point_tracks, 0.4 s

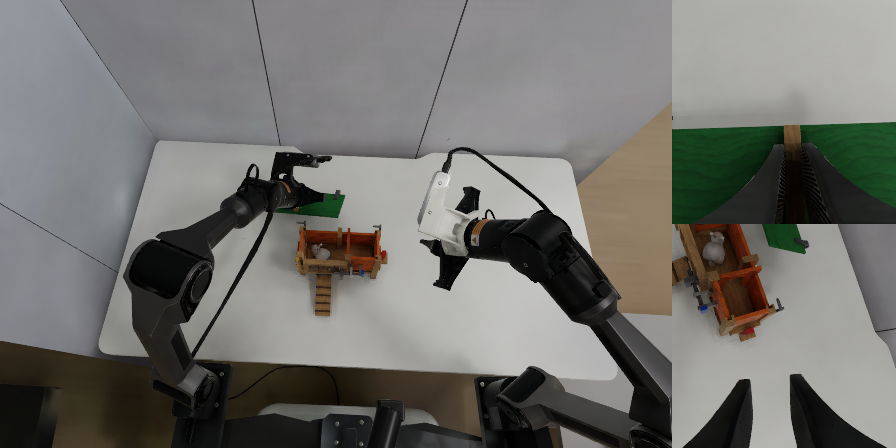R 162 20 691, -36 -1 93, 33 -94 12, 20. L -88 -72 971, 24 -7 97, 97 9 -23, 9. Camera 968, 1 -42 -91
0: (478.3, 238.9, 0.579)
1: (426.5, 246.9, 0.689)
2: (433.5, 225.0, 0.693)
10: (281.2, 194.0, 0.854)
11: (305.5, 194.7, 0.967)
12: (293.9, 193.8, 0.974)

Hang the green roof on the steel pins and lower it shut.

0: (478.6, 239.0, 0.580)
1: (427.0, 247.0, 0.690)
2: (434.0, 225.3, 0.695)
10: (296.7, 193.5, 0.805)
11: (316.8, 198.7, 0.920)
12: (308.4, 197.9, 0.924)
